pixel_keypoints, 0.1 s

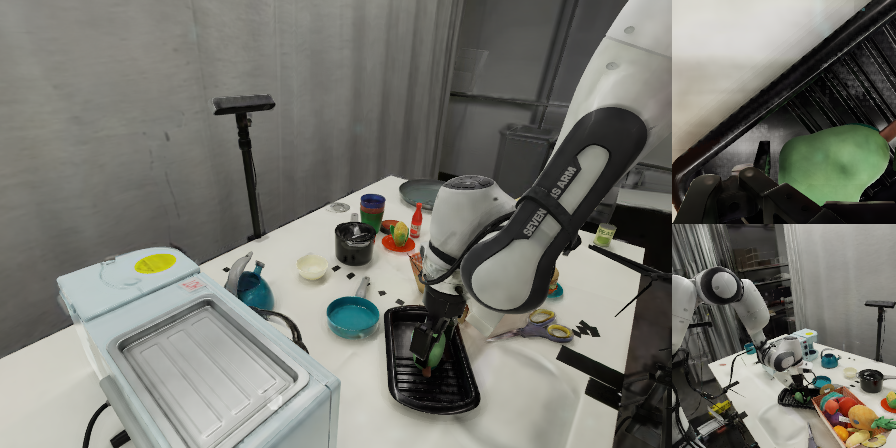R 186 242 685, -2 88 47, -68 33 -65, 88. Camera 561, 2 -88 -47

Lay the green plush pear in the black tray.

R609600482612654484584700482
